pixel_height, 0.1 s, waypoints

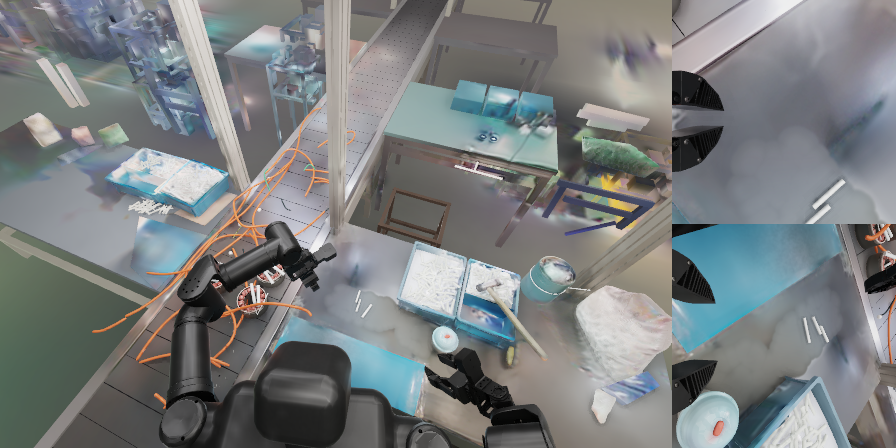R 290 994 259, -42 71 57, 81 0 59, 51. L -83 1077 563, 16 98 14, 51 4 -86, 14. Camera 1149, 0 78 62, 100 0 0

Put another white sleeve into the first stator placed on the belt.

R434365155499500500501 L338299062518467478501
